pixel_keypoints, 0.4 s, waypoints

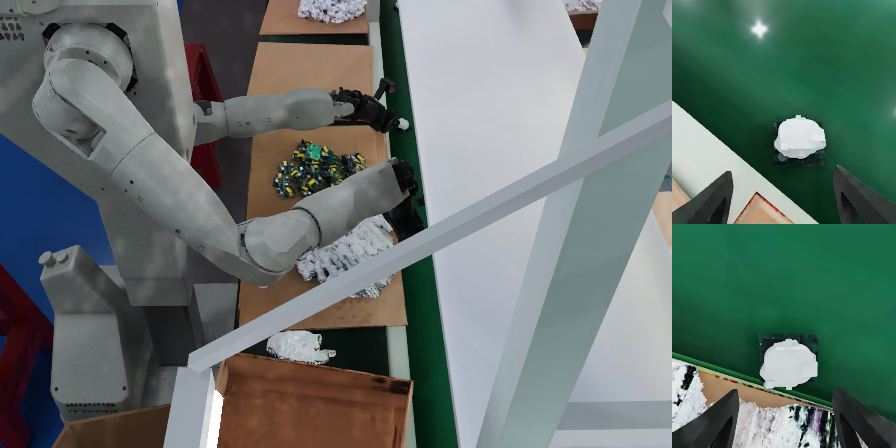R 170 33 1840, 16 65 75, 35 67 -66, 58. L 153 -305 2168, 62 7 78, 62 57 -54, 63. Camera 1386, 0 -69 -72

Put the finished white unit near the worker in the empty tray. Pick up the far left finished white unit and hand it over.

R569479512565511512579545510 L539339510573362509552338511
